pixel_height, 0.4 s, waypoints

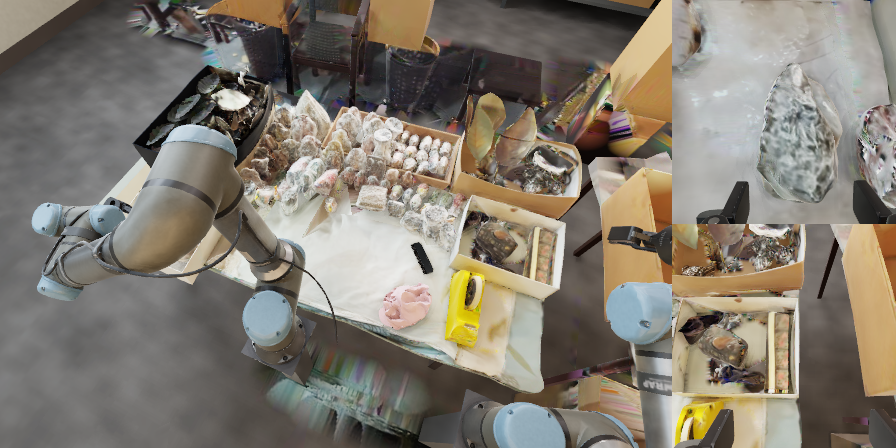R 597 633 322, 19 88 44, 93 -2 -37, 87. L -569 979 517, 32 90 31, 88 -17 -44, 69. Camera 1067, 0 86 51, 100 0 0

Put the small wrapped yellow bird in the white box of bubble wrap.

L145233174500500500482
